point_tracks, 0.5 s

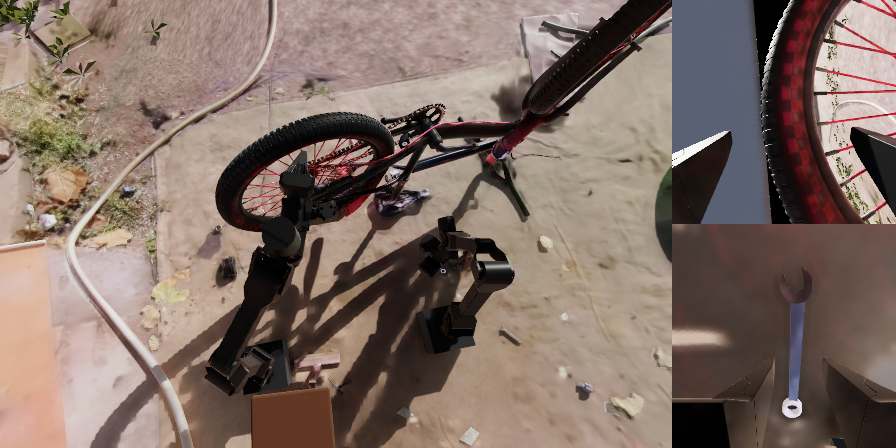R 380 139 1239, 1 35 94, 71 -66 24, 33. L -69 -120 674, 13 -95 29, -10 28 96, 86. Camera 1237, 0 -35 -94
0: (444.6, 251.9, 1.126)
1: (430.6, 265.1, 1.232)
2: (439.5, 255.5, 1.245)
10: (293.4, 221.1, 0.640)
11: (303.0, 177.2, 0.725)
12: (302.9, 154.4, 0.624)

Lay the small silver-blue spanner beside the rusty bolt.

0: (443.7, 252.9, 1.138)
1: (429.9, 266.0, 1.244)
2: (438.6, 256.5, 1.257)
10: (293.5, 221.0, 0.640)
11: (303.0, 177.2, 0.725)
12: (303.0, 154.5, 0.624)
